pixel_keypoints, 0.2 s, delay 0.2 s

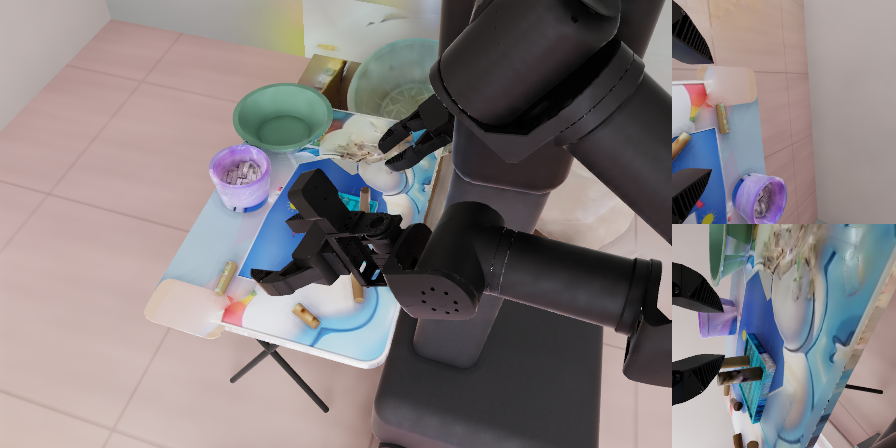R 99 -131 1124, -78 51 36, 21 75 -62, 42. L -102 40 874, -74 3 67, 46 -71 54, 94. Camera 892, 0 -62 -79

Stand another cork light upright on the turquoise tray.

R617301542567333557570367556
